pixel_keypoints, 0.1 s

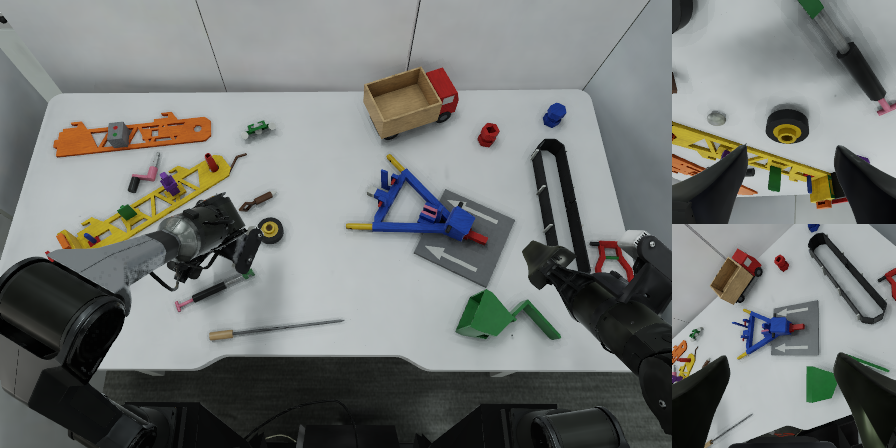R 286 59 612, -10 -36 93, 81 52 28, 90. L -251 37 841, -43 18 89, -34 88 -34, 75. Camera 847, -2 -40 -92

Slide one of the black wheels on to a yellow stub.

R782645500691536499750600501 L374514507347563505372498505
